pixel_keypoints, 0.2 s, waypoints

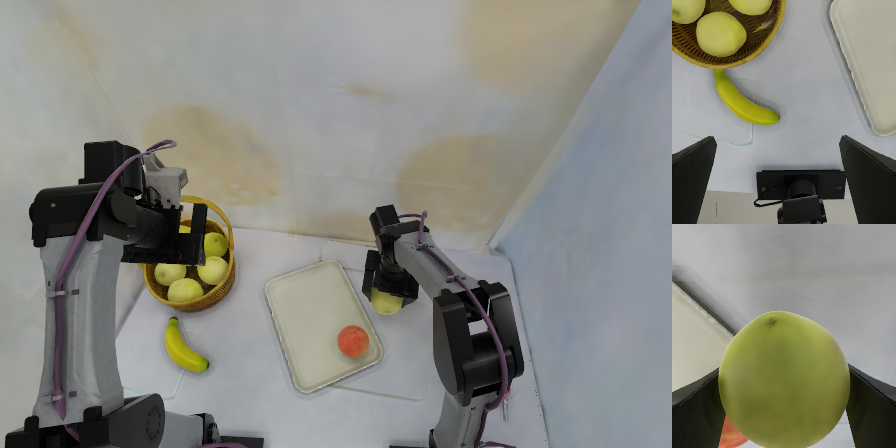R 121 178 848, 4 49 87, 98 16 -13, 73. L -283 59 634, 4 16 99, 100 4 -4, 87. Camera 850, -1 -62 -78

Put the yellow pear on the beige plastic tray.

R523567494512589494533597500 L304541500372551500314547500
